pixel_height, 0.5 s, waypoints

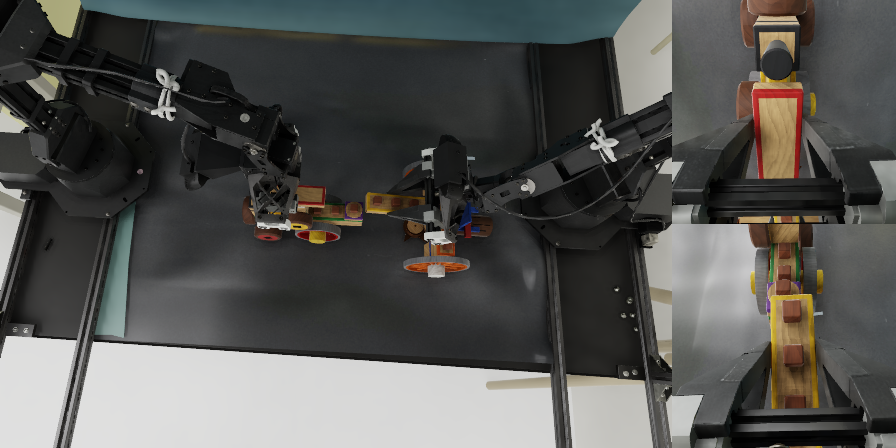R 104 673 229, -84 55 2, 2 1 100, 31. L -76 640 231, 2 100 -1, 6 1 100, 30. Camera 811, 1 96 27, 100 -1 0

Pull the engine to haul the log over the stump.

R394203138500500500469 L307195161500498502470
